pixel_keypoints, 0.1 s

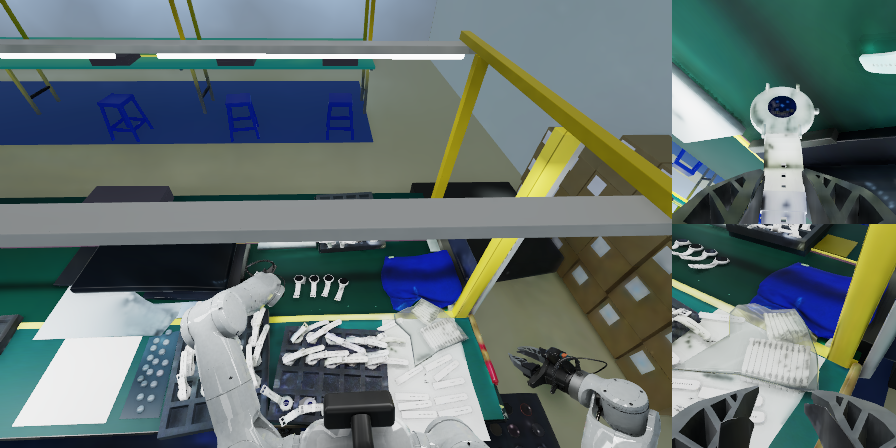R 540 390 897, -42 -10 90, 85 -38 35, 32. L -306 216 1224, -31 2 95, -60 77 -21, 19. Camera 1178, 1 -71 -71

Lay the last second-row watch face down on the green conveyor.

R723728500675701502684689498 L432577543428567541432562537
